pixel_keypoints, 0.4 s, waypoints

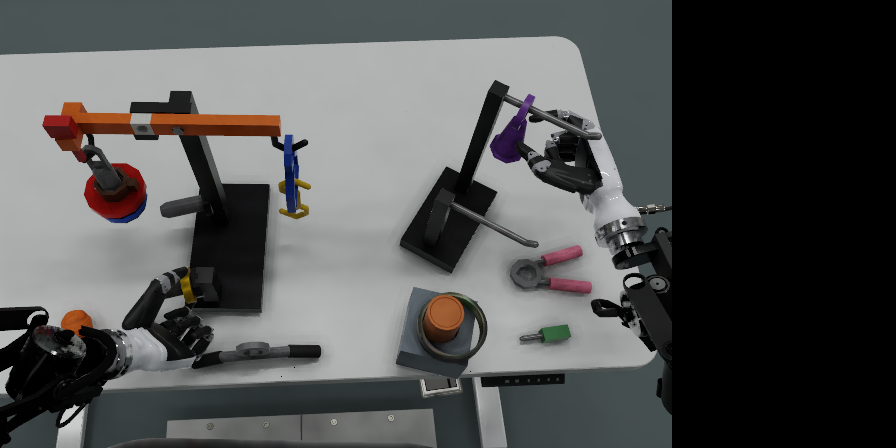R 244 -116 809, -79 -59 -16, 50 -78 37, 38, tips -68 110 187, -75 171 204, -73 119 151, -92 124 140, -112 128 130. L -205 86 874, 18 -79 59, 3 60 80, 64, tips 48 101 185, 50 197 193, 53 127 144, 74 131 135, 95 135 126. Camera 894, 0 -44 -90

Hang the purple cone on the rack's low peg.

R747442505675366513682349496t501505498i499492499 L323712500359618503344566497t500501500i500500500
